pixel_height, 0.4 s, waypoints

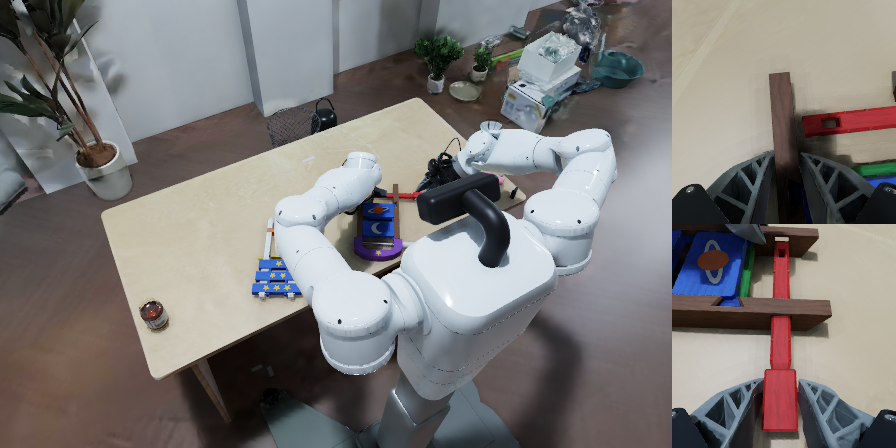R 261 1072 967, -64 76 5, 4 -3 100, 22. L 77 1074 948, 6 89 46, 99 0 -14, 16. Camera 1099, 0 78 62, 100 0 0

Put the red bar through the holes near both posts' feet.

R418194029500500499494 L361199026500500500484
